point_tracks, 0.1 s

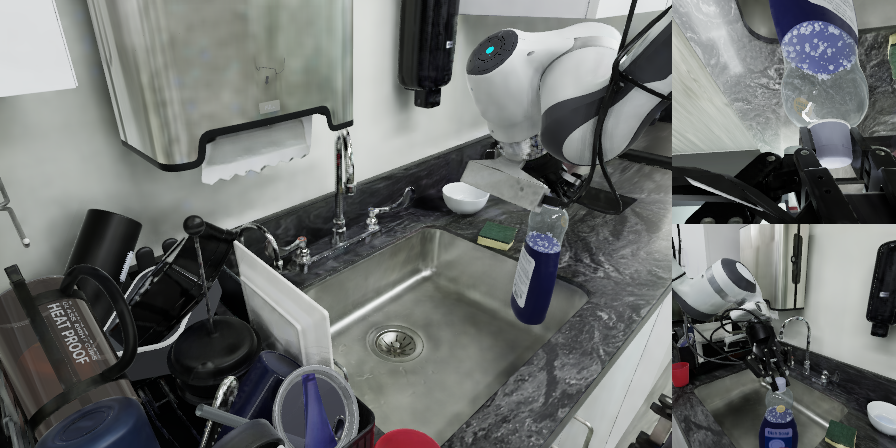R 383 -45 787, 55 50 67, -55 -39 74, 30. Camera 668, -2 -88 -47
0: (536.6, 157.5, 0.706)
1: (566.9, 203.2, 0.769)
2: (541.0, 193.4, 0.806)

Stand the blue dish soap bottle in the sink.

0: (533.5, 180.0, 0.722)
1: (557.0, 220.5, 0.793)
2: (546.8, 216.3, 0.809)
